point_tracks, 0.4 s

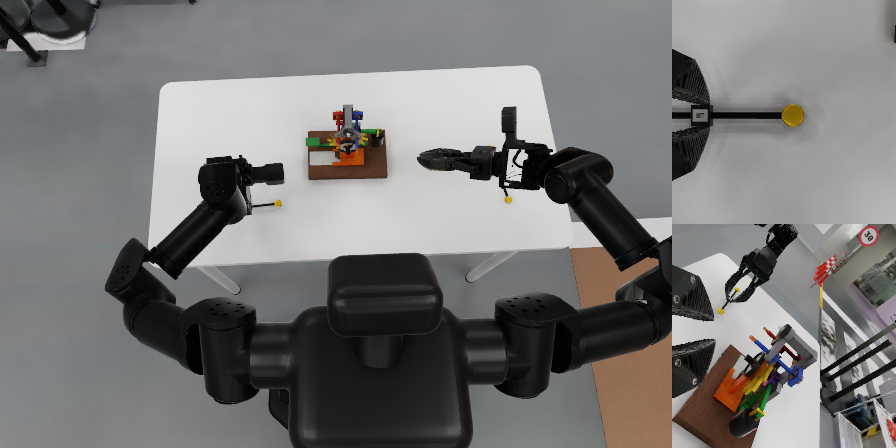R 208 -158 1106, -90 -14 42, 44 -47 76, 17. L -247 -52 1301, 2 30 95, 12 95 -30, 20. Camera 1250, -1 -30 -95
0: (473.8, 162.4, 1.055)
1: (420.4, 160.9, 1.092)
2: (424.9, 155.3, 1.120)
10: (238.8, 189.6, 1.186)
11: (248.8, 212.2, 1.295)
12: (247.9, 199.0, 1.307)

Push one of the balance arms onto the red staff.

10: (236.4, 189.8, 1.124)
11: (252.4, 202.8, 1.240)
12: (252.2, 195.5, 1.243)
